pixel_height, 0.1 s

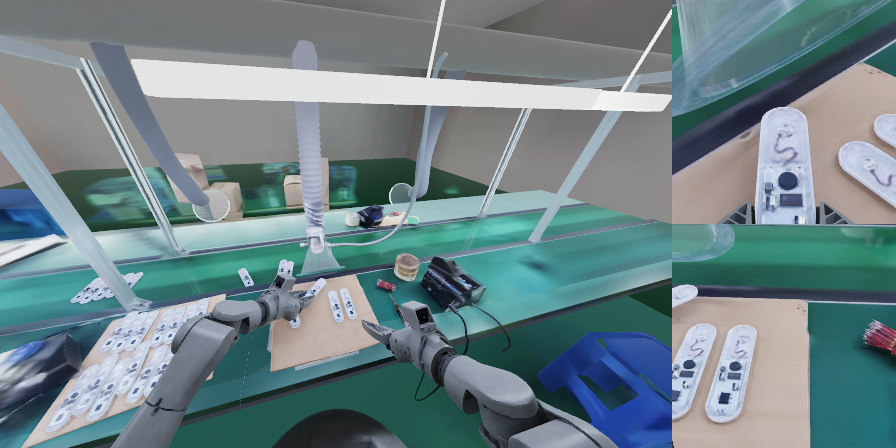R 150 534 360, -25 57 79, 95 0 30, 119. L -100 592 488, 41 58 70, 86 0 -50, 32. Base. Camera 640, 1 49 87, 100 -1 0

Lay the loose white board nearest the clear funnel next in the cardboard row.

R383318107500500500501 L308295052501498500496 B500500500
